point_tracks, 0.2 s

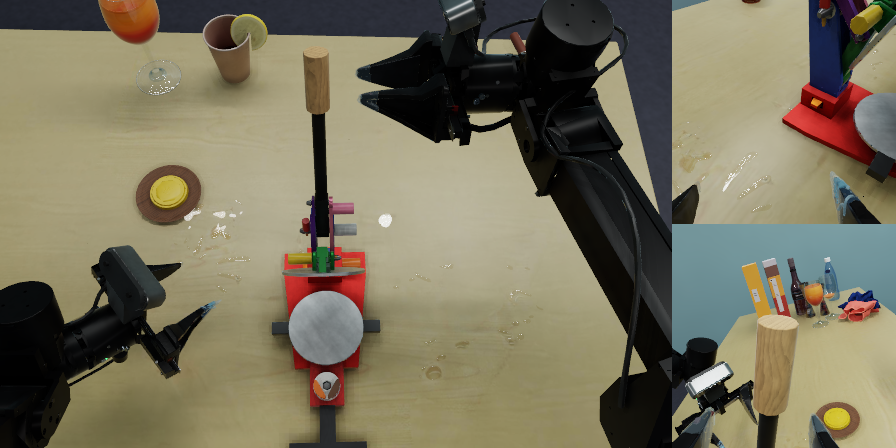R 33 -135 544, -100 2 -3, -4 -71 71, 44. L -182 81 685, 71 -39 58, 65 69 -33, 67. Camera 746, 0 -42 -91
0: (489.8, 85.1, 0.547)
1: (372.3, 105.0, 0.521)
2: (367.0, 70.4, 0.567)
10: (96.5, 337.9, 0.615)
11: (209.6, 314.9, 0.671)
12: (170.6, 264.0, 0.700)

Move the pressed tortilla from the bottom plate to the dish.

0: (489.7, 85.0, 0.548)
1: (372.2, 105.0, 0.521)
2: (366.9, 70.0, 0.567)
10: (99.1, 351.5, 0.604)
11: (216.9, 338.3, 0.649)
12: (183.7, 278.7, 0.682)
